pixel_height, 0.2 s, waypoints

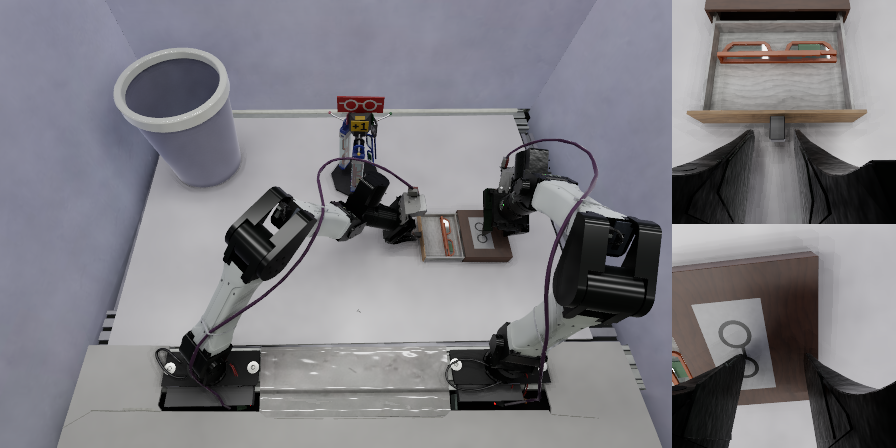R 398 803 433, 3 94 33, 100 0 -8, 49. L 200 821 438, 93 38 0, 0 0 -100, 31. Camera 851, 0 87 49, 100 0 0

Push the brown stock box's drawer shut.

R493230039500499499501 L414232030500500501469
